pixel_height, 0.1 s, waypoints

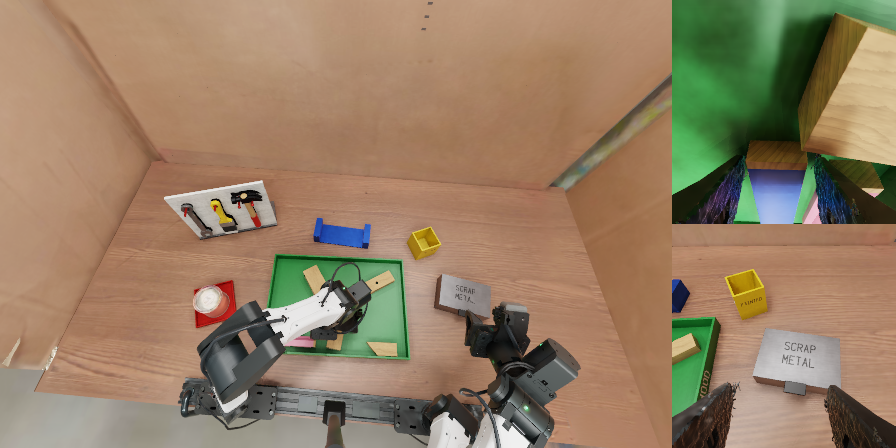R 351 684 131, 9 58 81, 99 -1 -11, 57. L -47 860 144, -26 97 0, -1 0 -100, 47. Camera 881, 1 87 48, 100 -1 0

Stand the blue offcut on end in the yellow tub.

R484315208503499501501 L318324021500500500499
